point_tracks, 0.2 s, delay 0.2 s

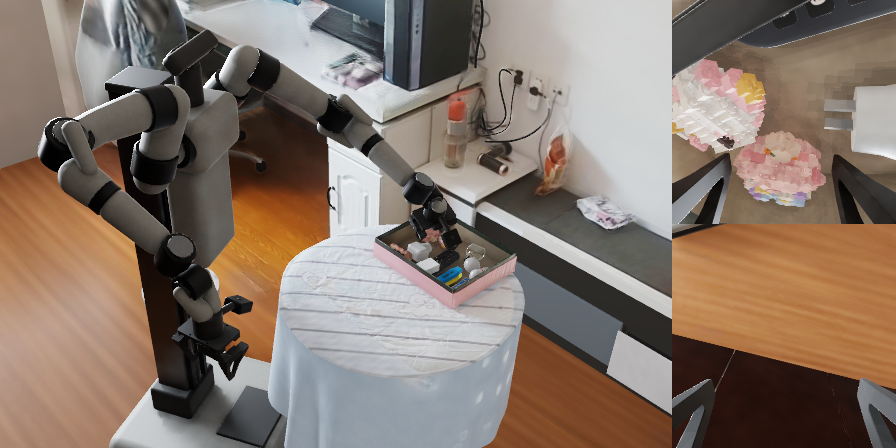R -238 271 1498, -1 82 57, 84 32 -44, 89. L 256 25 2117, -2 57 82, -90 35 -27, 65. Camera 1249, 0 -83 -56
0: (207.4, 317.8, 1.430)
1: (191.0, 353.8, 1.523)
2: (234.7, 376.3, 1.474)
10: (435.7, 207.0, 2.019)
11: (416.5, 238.7, 2.106)
12: (443.7, 227.6, 2.129)

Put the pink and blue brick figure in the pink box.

0: (207.5, 317.9, 1.430)
1: (191.0, 353.7, 1.522)
2: (234.6, 376.4, 1.474)
10: (435.4, 188.8, 1.965)
11: (414.8, 222.7, 2.051)
12: (444.9, 210.7, 2.075)
